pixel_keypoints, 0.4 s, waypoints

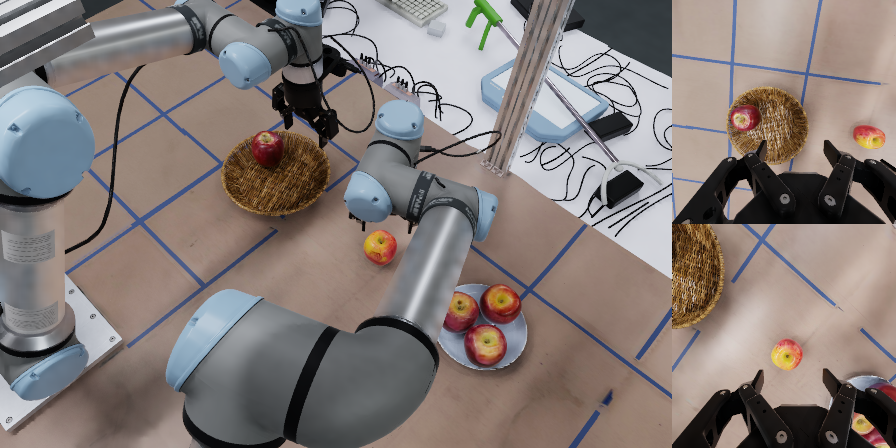R 101 10 1168, 0 56 83, 100 6 -4, 88. L -63 -184 1219, 0 57 82, 80 49 -34, 88. Camera 1087, 0 -56 -83

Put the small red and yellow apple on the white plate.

R554455505522506504576510505 L469308498492389498452356498
